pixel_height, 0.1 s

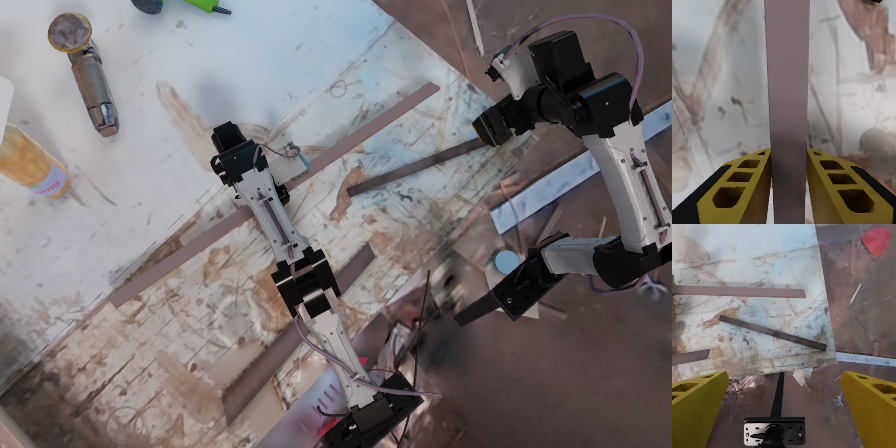R 290 957 470, -30 87 38, 78 0 62, 94. L -132 1218 399, 20 97 12, 59 -2 -81, 26. Camera 1276, 0 97 26, 100 0 0

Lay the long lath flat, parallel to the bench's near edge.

R504107319 L274190066503500500474
